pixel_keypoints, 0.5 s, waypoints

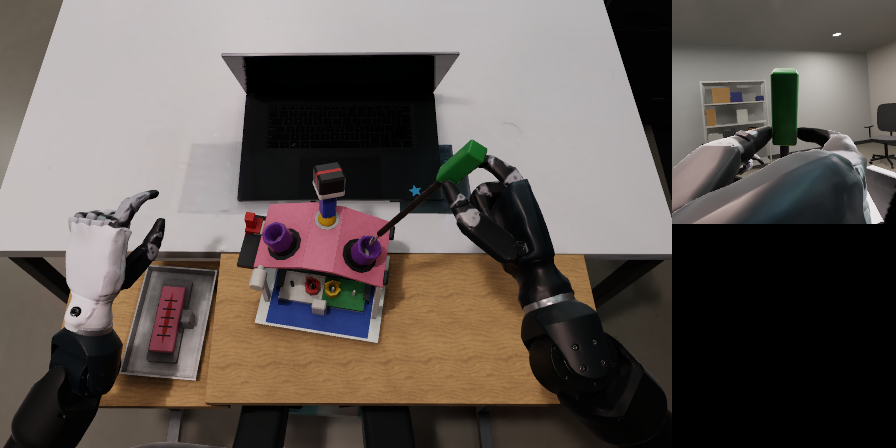R 117 -49 572, -87 -48 -14, 35 -79 51, 19, tips 10 94 161, 10 138 176, -5 101 117, -19 108 113, -38 117 110. L -233 -15 725, 56 -55 61, 0 -74 -67, 38, tips 10 100 159, 11 161 162, 26 112 111, 34 109 111, 57 108 108. Camera 880, 0 -47 -88

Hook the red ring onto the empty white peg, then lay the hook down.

R707512500611440506616418489t500500500r500500500 L192572558263465550288524532t500500500i500500500
